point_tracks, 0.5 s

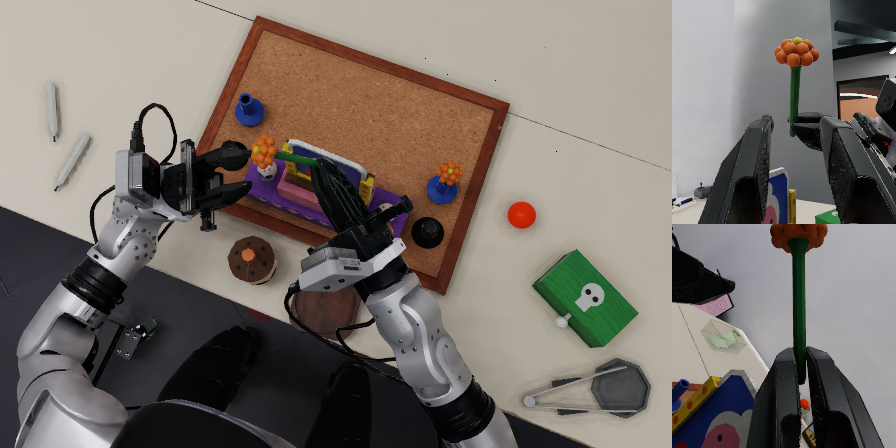R -14 -53 620, -52 -85 -6, 67 -37 -65, 7. L -95 -55 629, 78 -19 -60, 6 97 -23, 27. Camera 849, 0 -22 -97
0: (384.0, 272.2, 0.627)
1: (313.4, 176.8, 0.628)
2: (330.8, 165.6, 0.611)
10: (170.6, 195.5, 0.701)
11: (243.8, 192.3, 0.624)
12: (242.8, 148.6, 0.634)

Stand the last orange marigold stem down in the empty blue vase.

0: (384.1, 272.4, 0.625)
1: (314.2, 176.2, 0.625)
2: (330.4, 165.9, 0.609)
10: (181.4, 192.5, 0.689)
11: (258.7, 189.4, 0.613)
12: (257.4, 145.5, 0.623)
